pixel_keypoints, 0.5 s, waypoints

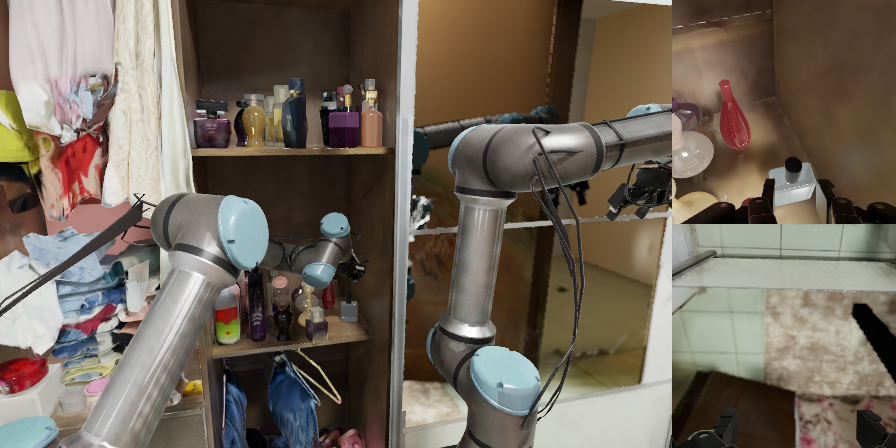R 742 -16 1036, -11 75 65, -97 7 -24, 88. L 32 186 1295, 12 60 79, 98 3 -17, 35. Camera 634, 0 -97 -22

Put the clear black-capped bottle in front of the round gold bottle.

R814434500802489500769493500 L508580557519607551507605552
